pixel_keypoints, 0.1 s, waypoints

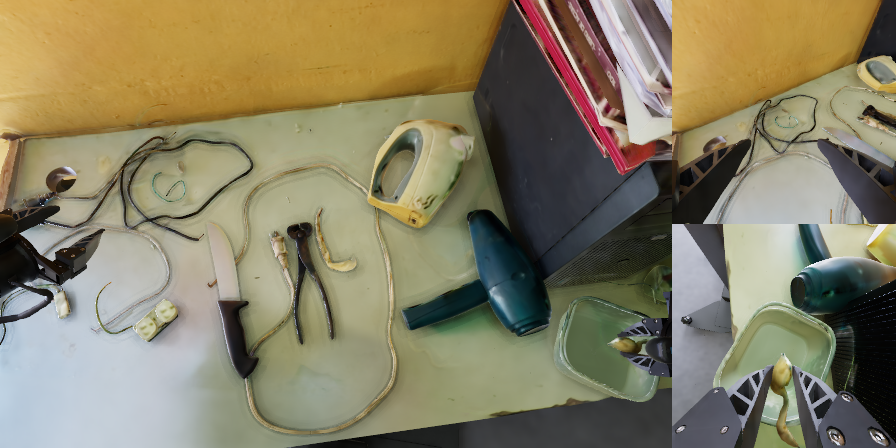R 444 184 692, -26 22 94, 0 -97 22, 24. L -405 1 709, 36 -46 81, 89 43 -16, 82. Camera 799, 0 -40 -91

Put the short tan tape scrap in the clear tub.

R858690533786696532784676524
